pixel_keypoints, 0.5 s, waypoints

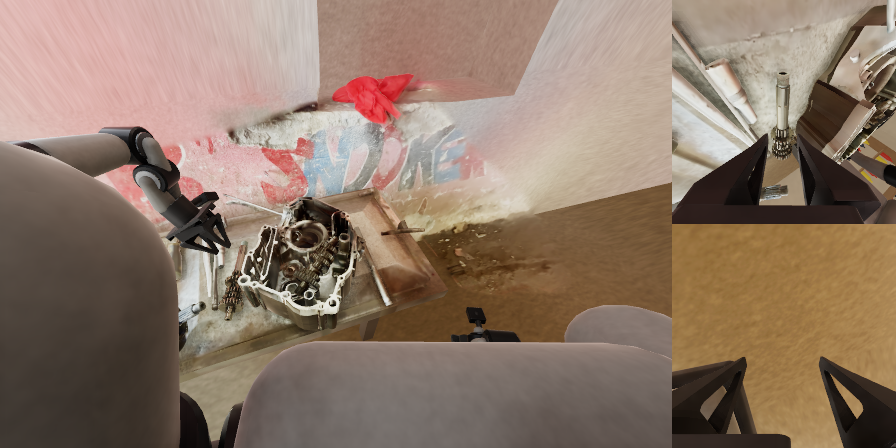R 416 386 720, 20 49 85, 98 -1 -22, 89. L -268 53 546, 50 71 50, 87 -42 -26, 35. Base. Camera 516, 0 -69 -72

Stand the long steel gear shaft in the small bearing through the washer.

R648686500 L353501522404547522384561524 B500500500
